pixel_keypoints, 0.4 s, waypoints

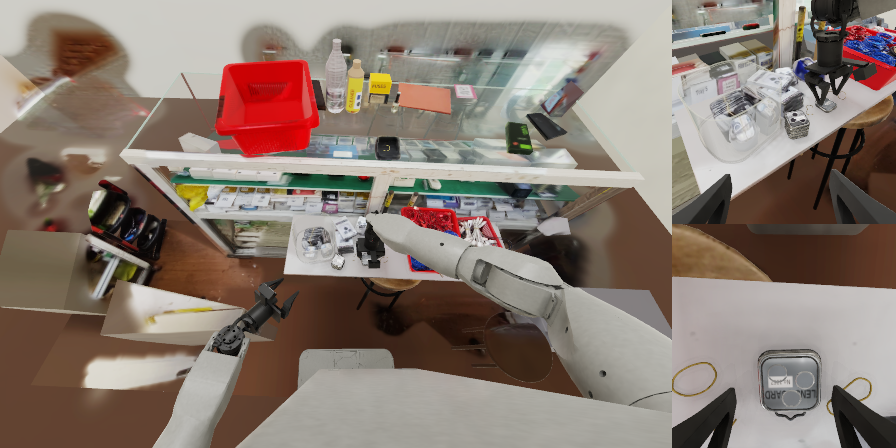R 138 139 956, 1 67 74, -100 1 0, 65. L -152 202 725, 58 -48 66, 79 53 -31, 66. Base. Head 0 60. Camera 930, 0 -50 -87

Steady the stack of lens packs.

R536525509542551508525551508 L423636499462606502444583497 B500500500 E500500
